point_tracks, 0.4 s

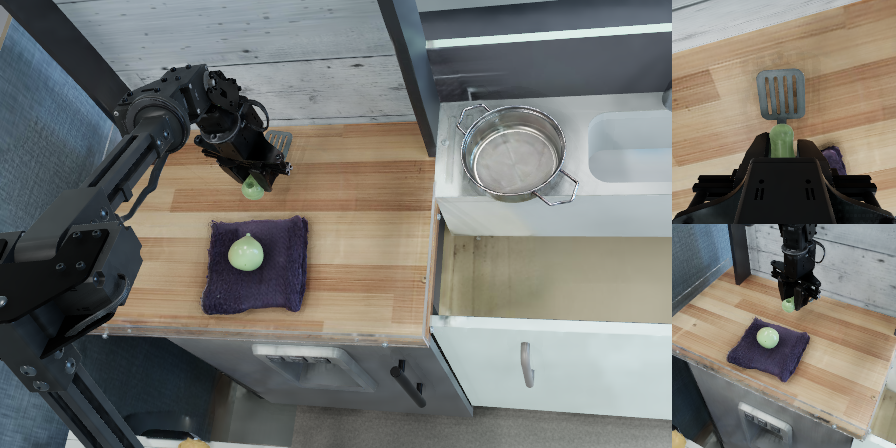R -82 -51 782, 27 42 87, 89 23 -39, 22. Camera 686, -27 -41 -87
0: (208.6, 110.7, 0.678)
1: (239.5, 170.8, 0.790)
2: (273.9, 178.9, 0.774)

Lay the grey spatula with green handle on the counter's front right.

0: (251.3, 152.5, 0.647)
1: (280.4, 208.5, 0.758)
2: (310.4, 216.8, 0.745)
